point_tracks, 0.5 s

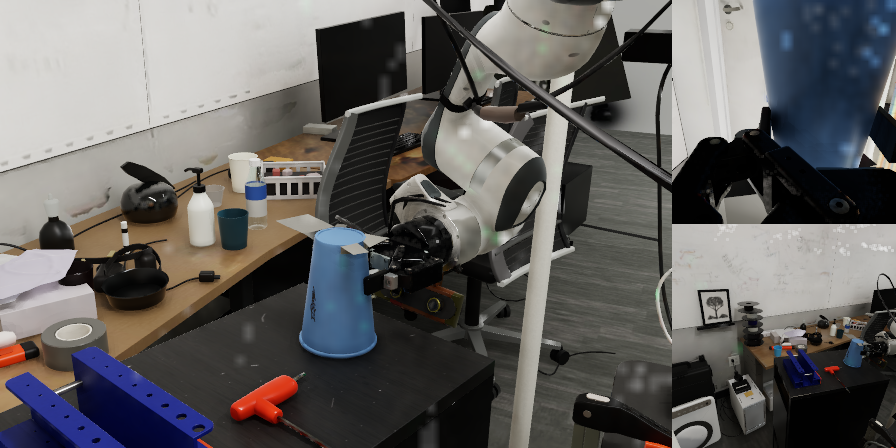R 10 62 843, -71 23 -67, 71 24 -67, 72. Camera 674, 0 -94 -34
0: (409.9, 250.3, 0.923)
1: (317.4, 265.9, 0.873)
2: (373.3, 288.2, 0.812)

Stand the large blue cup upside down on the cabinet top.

0: (409.6, 250.2, 0.923)
1: (312.5, 263.9, 0.879)
2: (378.4, 290.5, 0.807)
